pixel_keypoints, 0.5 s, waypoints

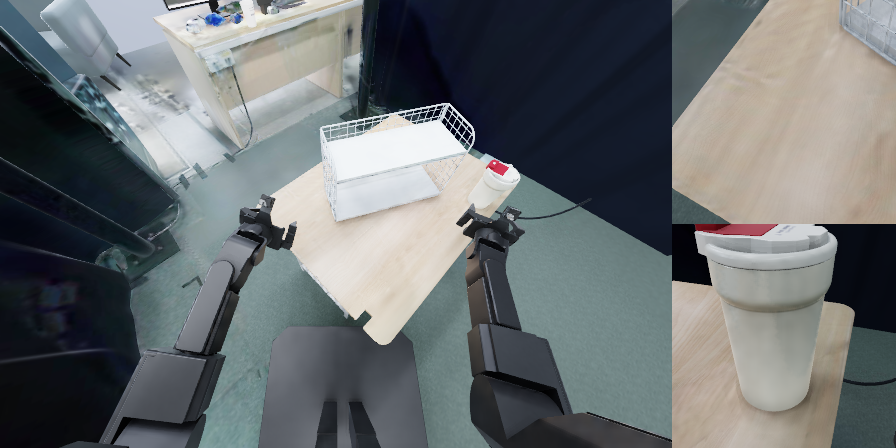R 453 -30 629, 47 -67 57, 88 41 -24, 99. L -165 -16 603, 19 -44 88, 93 36 -3, 100. Base. Camera 625, 0 -50 -87

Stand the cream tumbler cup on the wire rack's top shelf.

R654493559638442544678464546 L420523500461502500424482500 B500500500
